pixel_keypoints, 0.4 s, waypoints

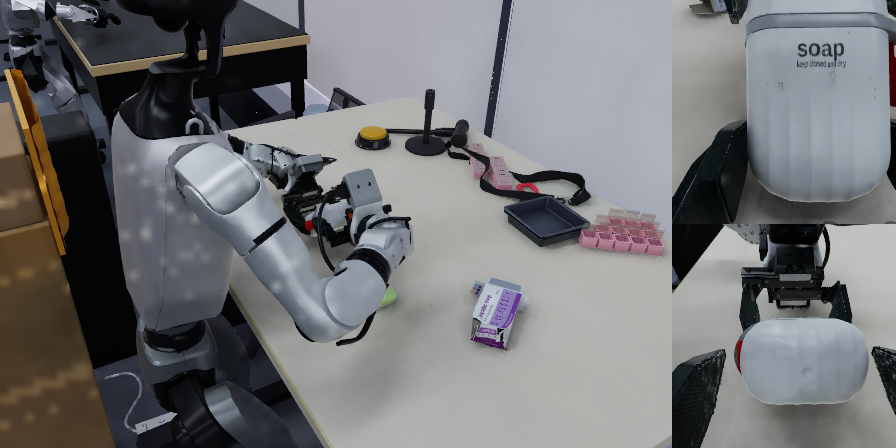R 3 -14 1008, -48 -22 85, 87 -26 42, 80. L -19 2 1071, 47 68 -56, -87 25 -43, 67. Camera 612, 0 -85 -53

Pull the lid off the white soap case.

R540513501485494510517480493 L460436500477507508500497492
